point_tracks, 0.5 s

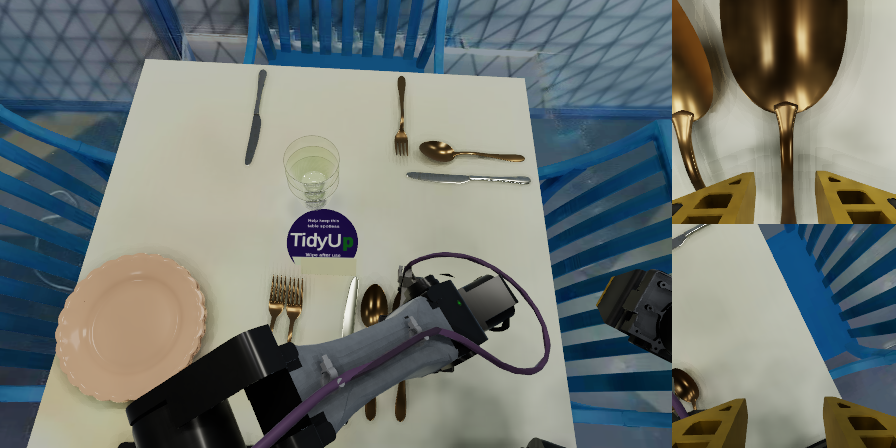R 316 88 447, 14 -2 99, 88 46 -11, 35. L 105 190 648, -2 38 93, 99 11 -3, 26. Camera 698, 0 -38 -92
0: (726.4, 342.2, 0.328)
1: (613.6, 295.5, 0.450)
2: (663.8, 320.8, 0.444)
10: (420.8, 339.6, 0.537)
11: (420.1, 351.5, 0.647)
12: (390.0, 347.9, 0.648)

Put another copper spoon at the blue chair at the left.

0: (726.4, 342.0, 0.328)
1: (613.5, 295.5, 0.450)
2: (663.9, 320.9, 0.444)
10: (419.7, 335.3, 0.545)
11: (420.2, 347.6, 0.656)
12: (390.7, 344.5, 0.657)
